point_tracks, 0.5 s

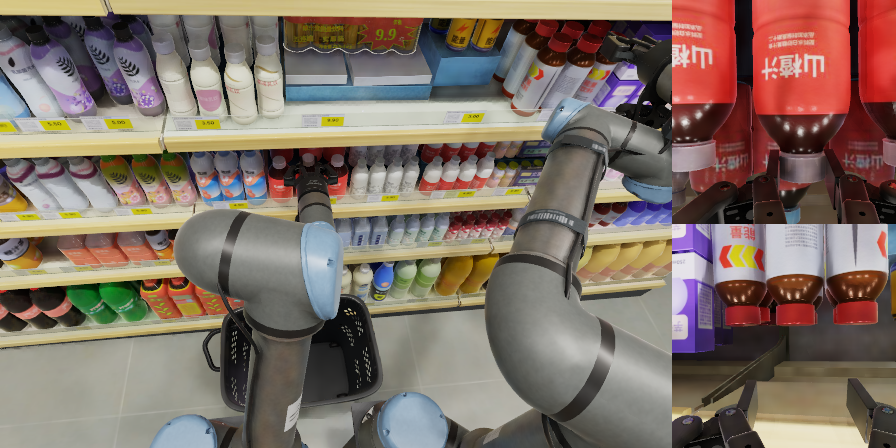R 537 -340 733, 4 -66 75, -100 -9 -2, 63. L -72 -164 1041, -13 -68 72, -99 5 -12, 32. Camera 619, 7 -56 -82
0: (663.7, 63.3, 0.643)
1: (647.9, 42.5, 0.734)
2: (604.3, 38.0, 0.732)
10: (312.3, 189.6, 0.955)
11: (298.6, 161.9, 1.038)
12: (318.4, 161.2, 1.045)

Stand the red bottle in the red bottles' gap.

0: (663.6, 63.4, 0.643)
1: (647.9, 42.6, 0.734)
2: (604.3, 38.0, 0.732)
10: (312.3, 189.9, 0.955)
11: (294.3, 162.6, 1.039)
12: (322.9, 161.8, 1.048)
